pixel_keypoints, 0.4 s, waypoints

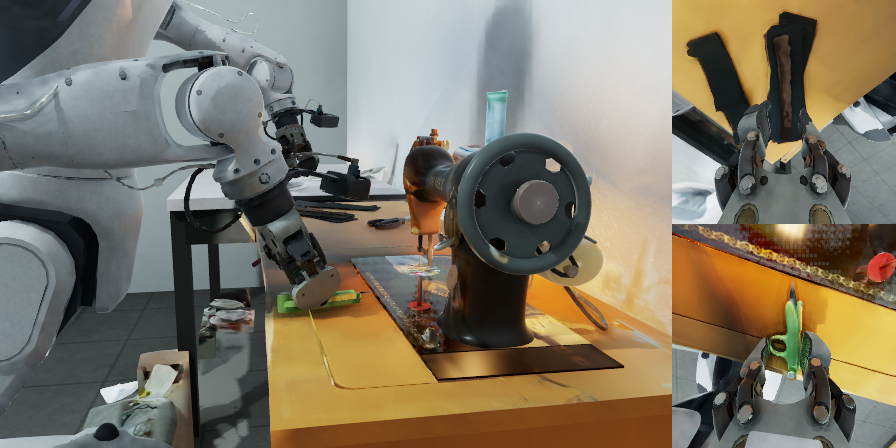R -27 83 639, 40 84 36, 45 16 -88, 43. L -80 -124 1272, 32 95 -4, -56 16 -81, 36. Camera 222, 0 -98 -19

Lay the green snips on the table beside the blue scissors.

R433431487475557461481563520 L451353499459425497475421502
